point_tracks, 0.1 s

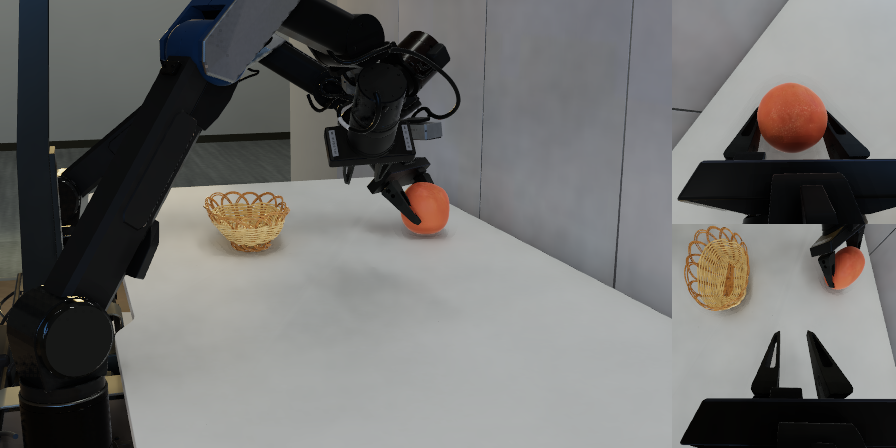R 35 -64 1256, -8 48 87, 99 -9 14, 36. L 137 -17 1454, 56 78 -27, -63 19 -75, 70. Camera 349, 0 -97 -23
0: (374.1, 122.0, 1.151)
1: (342.0, 176.3, 1.252)
2: (384.1, 172.8, 1.260)
10: (381.1, 151.8, 1.487)
11: (409.7, 218.0, 1.420)
12: (443.1, 207.3, 1.488)

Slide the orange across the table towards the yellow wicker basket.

0: (374.1, 122.0, 1.151)
1: (342.1, 176.3, 1.252)
2: (384.1, 172.8, 1.260)
10: (374.1, 153.0, 1.485)
11: (401.2, 219.1, 1.419)
12: (434.8, 209.4, 1.480)
